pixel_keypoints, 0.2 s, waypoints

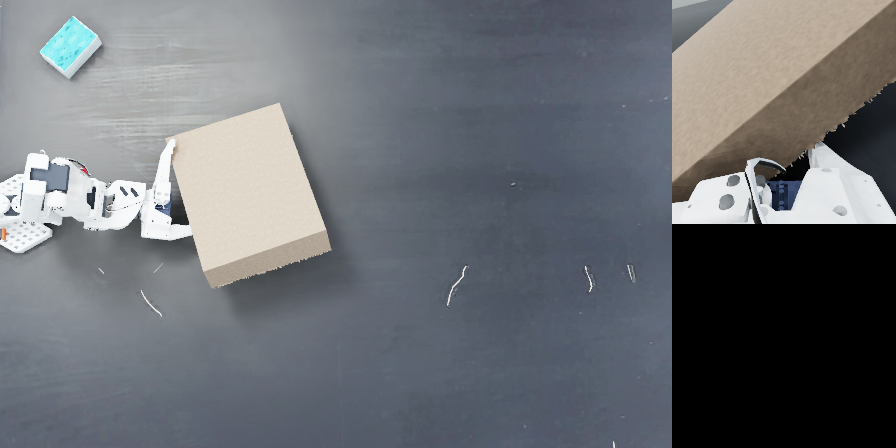R -176 -13 1422, 94 12 33, -11 99 -3, 115. Camera 1422, 2 -21 -98

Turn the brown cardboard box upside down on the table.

R281471501370418512361560502
